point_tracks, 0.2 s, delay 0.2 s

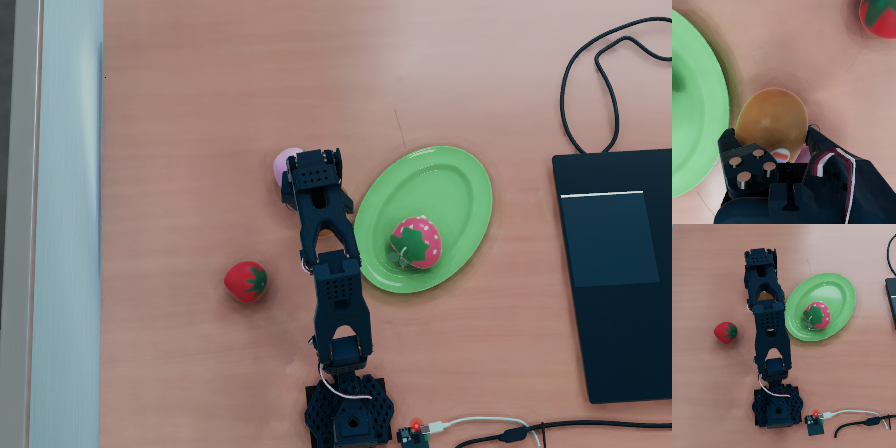R -26 -20 1456, -3 33 94, -100 -6 -1, 56. Camera 1372, 0 -39 -92
0: (317.0, 174.0, 1.343)
1: (345.0, 210.4, 1.456)
2: (286.9, 207.0, 1.456)

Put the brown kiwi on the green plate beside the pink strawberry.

0: (318.7, 163.7, 1.309)
1: (330.1, 196.7, 1.424)
2: (302.9, 194.9, 1.424)
